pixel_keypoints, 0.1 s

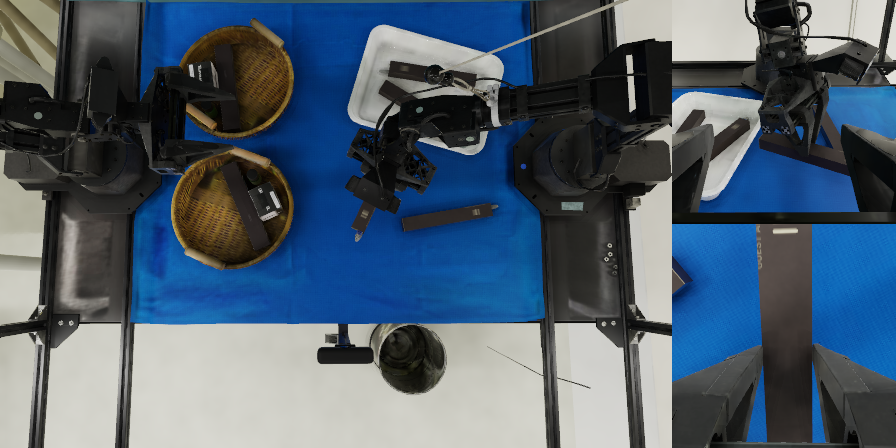R 86 -83 880, -13 34 93, -88 -47 5, 26. L -164 -152 680, 100 1 -1, -1 99 -12, 70. Camera 958, 1 -12 -99

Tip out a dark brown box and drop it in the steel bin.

R560384495550431499541423498 L308345500
